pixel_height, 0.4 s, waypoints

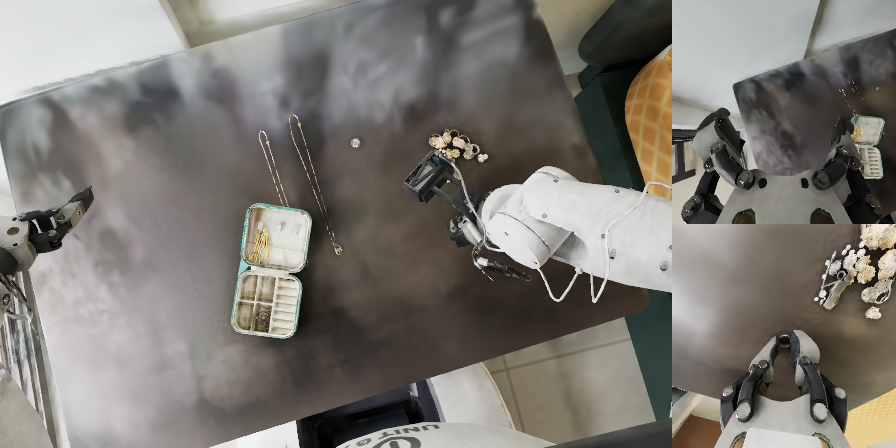R 193 920 158, -18 97 16, 66 0 75, 16. L -356 699 159, 7 57 82, 100 -2 -7, 120. Camera 931, 0 99 16, 100 0 0

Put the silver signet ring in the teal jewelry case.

R463218031500500500493
